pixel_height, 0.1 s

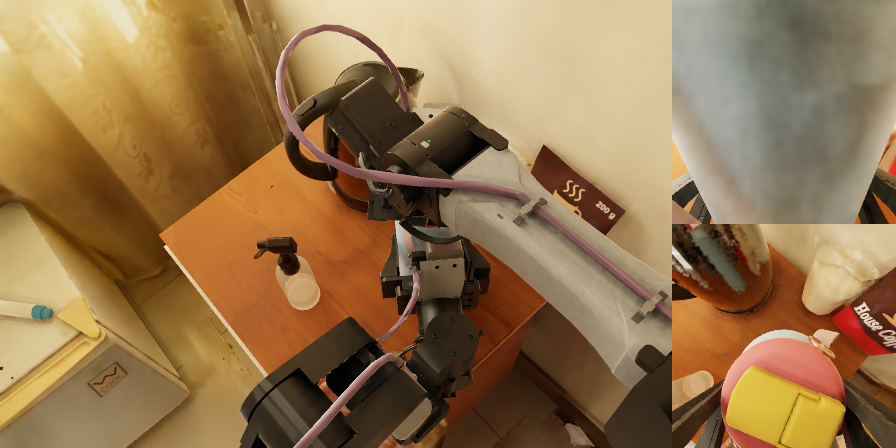R 24 637 374, 8 89 45, 98 0 -18, 70. L 24 753 372, -5 3 100, 100 2 5, 84. Camera 862, -12 87 47, 99 13 0

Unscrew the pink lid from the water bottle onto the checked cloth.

R420201226499441499486 L429243107499500500487
